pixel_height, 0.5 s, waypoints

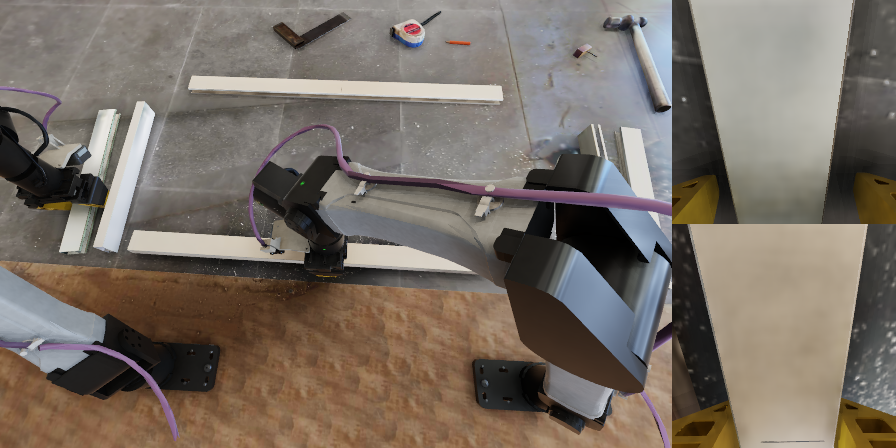R -28 542 154, -1 100 -1, 7 1 100, 40. L -539 548 268, 1 100 -3, 100 -1 7, 65. Camera 566, -2 93 37, 100 3 0

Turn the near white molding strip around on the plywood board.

R330255009499501499520 L087203008502501501456
